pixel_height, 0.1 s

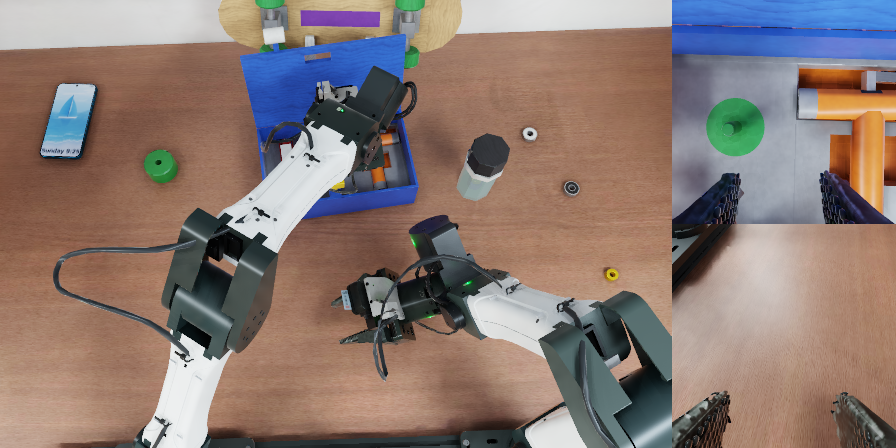R 2 819 169, -89 42 -18, -21 -2 98, 49. L 0 805 441, -8 90 42, 98 0 18, 40. Camera 891, -1 93 37, 100 1 0

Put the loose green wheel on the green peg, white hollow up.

R345321072500500500501 L326131141512502493506
